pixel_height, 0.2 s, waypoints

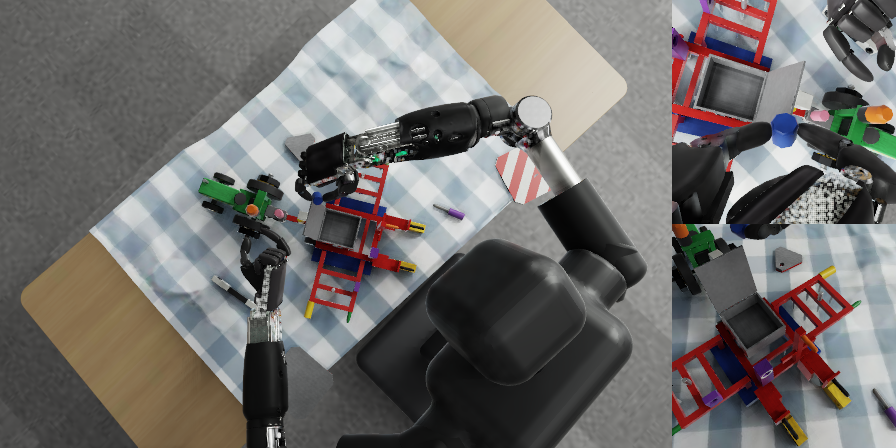R -34 893 142, -20 89 -41, -97 -23 -1, 18, tips 17 30 144, 0 74 138, -2 40 81, -17 39 79, -33 39 78. L -158 947 75, -42 17 89, 84 -29 45, 31, tips 5 26 146, 21 81 137, 14 40 79, 28 40 75, 44 41 72. Camera 1104, 0 99 10, 100 0 0

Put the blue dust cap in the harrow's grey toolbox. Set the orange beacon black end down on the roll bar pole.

R323204205511492499482t500500500i500501500m500500500 L255240154499494489506t500500500
